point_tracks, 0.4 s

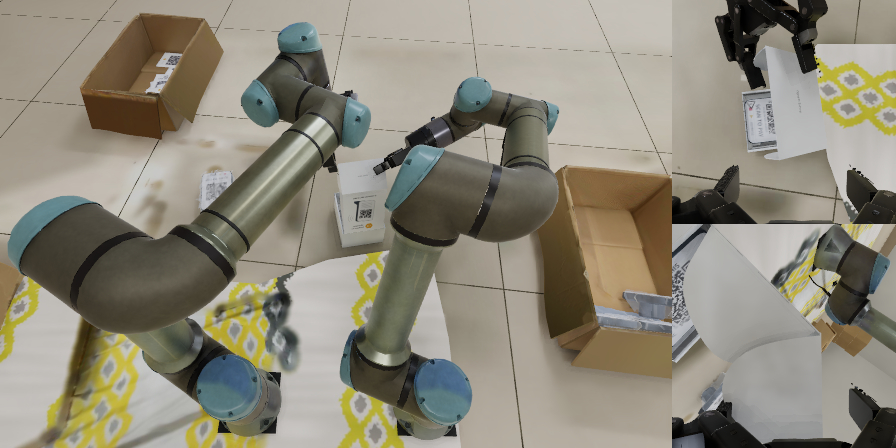R 96 -137 987, -87 49 7, 0 14 -99, 88. L -7 -163 927, 20 56 81, 3 82 -57, 88. Camera 1005, -1 -54 -84
0: (412.8, 148.9, 0.980)
1: (370.6, 171.8, 1.041)
2: (374.8, 171.9, 0.934)
10: (321.6, 120.3, 0.830)
11: (333.6, 174.3, 0.896)
12: (332.4, 143.0, 0.957)

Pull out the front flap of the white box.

0: (416.6, 151.0, 0.960)
1: (372.6, 173.7, 1.017)
2: (380.7, 177.9, 0.914)
10: (331.2, 117.7, 0.822)
11: (341.2, 173.9, 0.881)
12: (338.7, 144.3, 0.948)
